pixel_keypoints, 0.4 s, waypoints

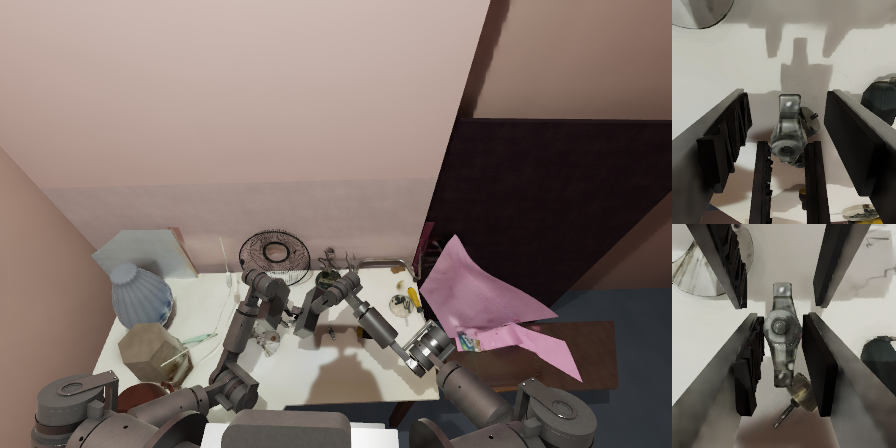R -151 367 1273, -48 47 74, 23 -74 63, 21. L -183 366 1283, 31 67 68, 23 -74 63, 40. Camera 1299, -1 -65 -76

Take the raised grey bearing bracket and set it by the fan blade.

R474631500460648505461641495 L439619500453639491452647510
